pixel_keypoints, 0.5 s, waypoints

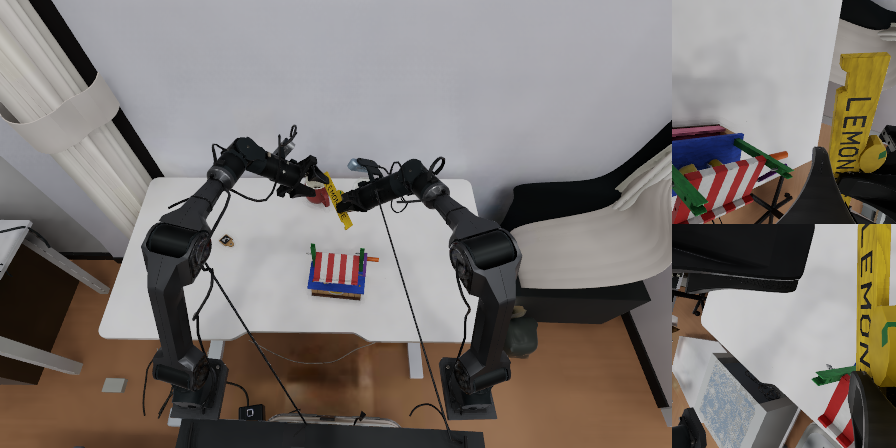R 16 -43 942, -73 28 63, 65 0 76, 5. L -45 -99 936, 75 23 63, 64 -52 -57, 48. Camera 1090, -1 -52 -85

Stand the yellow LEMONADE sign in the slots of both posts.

R543452500504475503508476497 L440420499489430499471456502
